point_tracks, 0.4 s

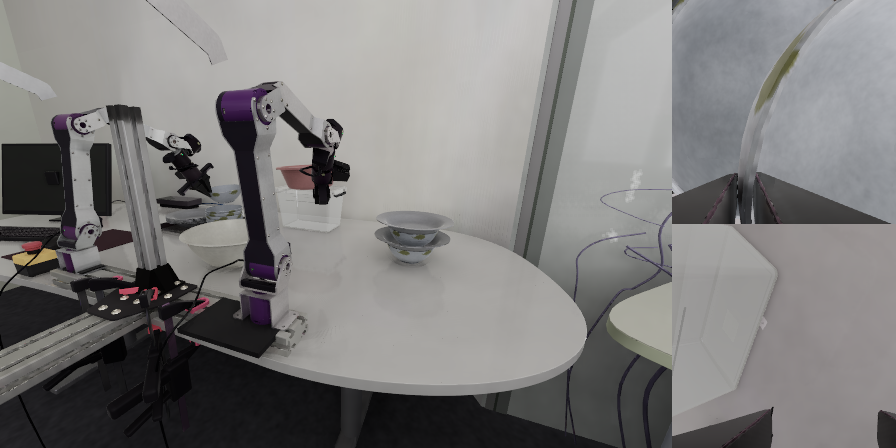R -51 -89 847, -11 49 87, 9 87 -48, 39. L -500 -117 1080, 31 66 68, 42 -74 53, 5. Camera 348, 0 -96 -27
0: (322.0, 169.6, 0.743)
1: (318.8, 187.6, 0.861)
2: (320.0, 203.2, 0.832)
10: (189.0, 170.2, 0.998)
11: (211.6, 192.2, 1.087)
12: (207.4, 196.6, 1.073)

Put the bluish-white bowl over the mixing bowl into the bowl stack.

0: (323.7, 176.6, 0.718)
1: (331.1, 190.1, 0.839)
2: (328.9, 207.6, 0.815)
10: (189.7, 185.1, 1.017)
11: (212.5, 203.8, 1.114)
12: (204.8, 212.2, 1.087)
